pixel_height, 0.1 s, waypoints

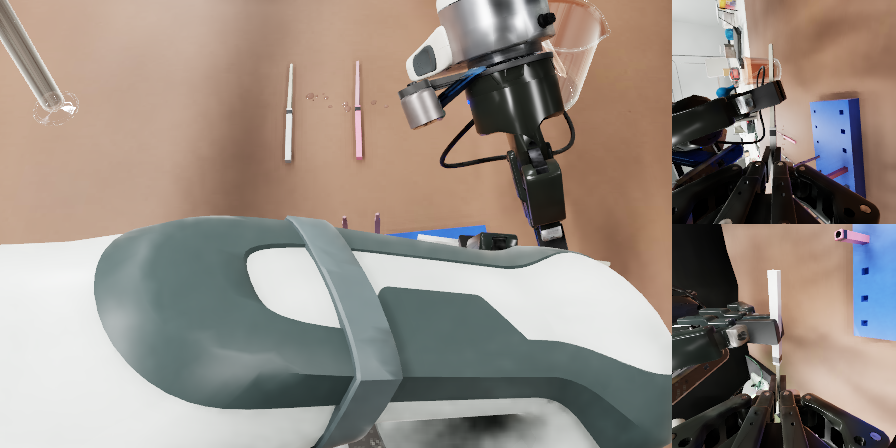R 164 538 296, 25 59 -77, 11 77 63, 5. L 93 535 297, 0 47 88, -8 88 -47, 6. Camera 706, -4 85 52, 100 5 0

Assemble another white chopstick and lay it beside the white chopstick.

R548225183500500500517 L472249172500500500494
